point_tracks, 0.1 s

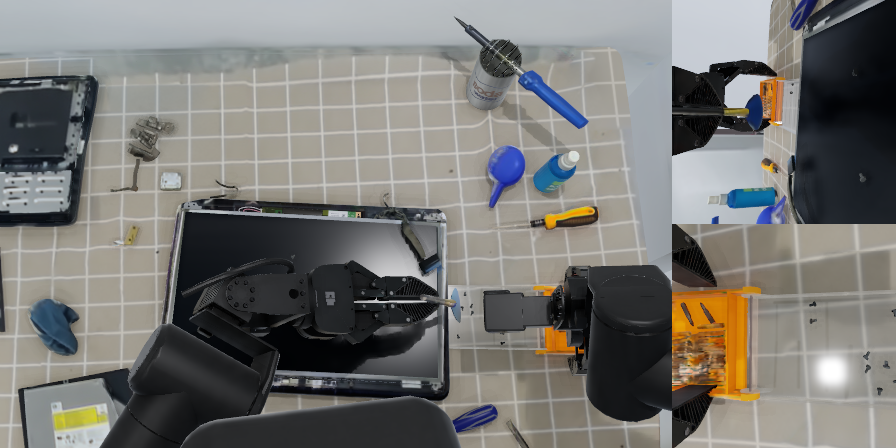R 316 129 1104, 14 23 96, 0 -97 23, 87. L 105 91 980, 90 3 44, -8 -97 24, 8. Camera 1109, 0 -23 -97
0: (587.9, 309.6, 0.988)
1: (577.0, 362.0, 1.092)
2: (572.1, 281.3, 1.116)
10: (333.3, 302.2, 0.927)
11: (423.6, 289.6, 0.983)
12: (426.2, 313.1, 0.977)

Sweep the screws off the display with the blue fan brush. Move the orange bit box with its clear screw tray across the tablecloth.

0: (588.0, 309.7, 0.988)
1: (576.5, 353.5, 1.094)
2: (572.5, 289.5, 1.113)
10: (330.5, 302.7, 0.927)
11: (421.4, 293.8, 0.982)
12: (423.3, 310.6, 0.977)
